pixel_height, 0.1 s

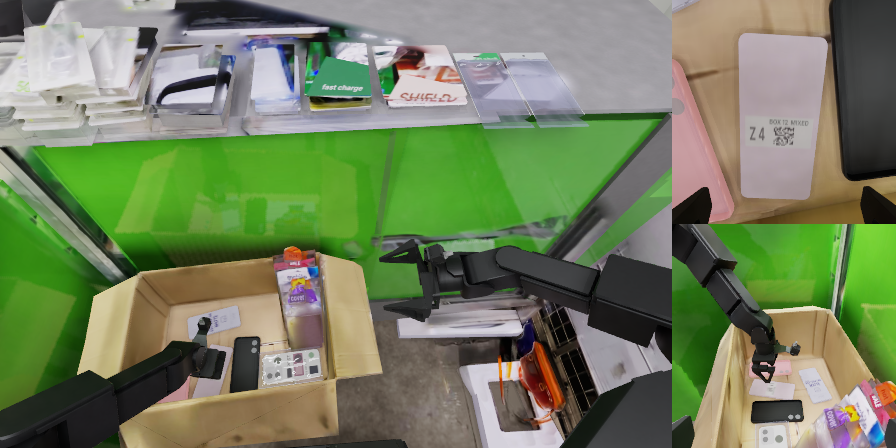R 119 650 310, -98 21 -2, -1 2 100, 99. L -314 1036 241, 3 100 8, 100 -2 -9, 79. Camera 1140, 3 83 56, 100 -3 0

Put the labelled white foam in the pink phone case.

R388282490500500500500 L208361082495505502501
